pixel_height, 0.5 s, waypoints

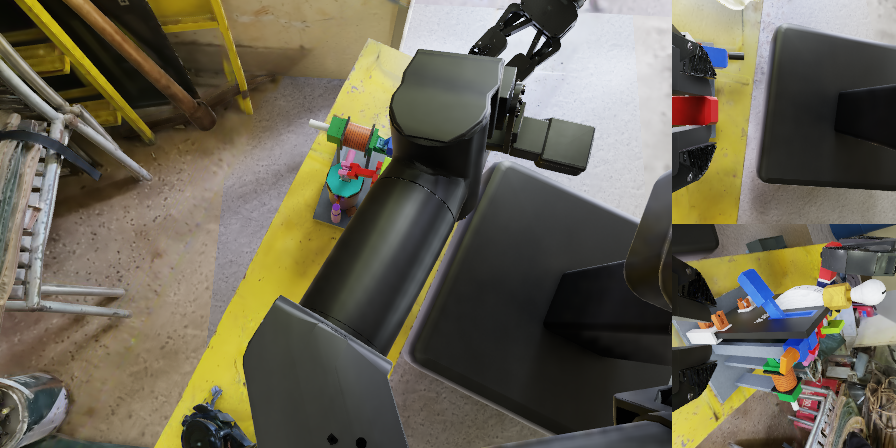R 235 716 378, -65 50 -58, -66 0 75, 21. L 184 655 182, 26 96 -12, -33 -3 -94, 26. Camera 913, 0 98 20, 100 0 0

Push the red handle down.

R480082198500500500501 L464188259501499500514
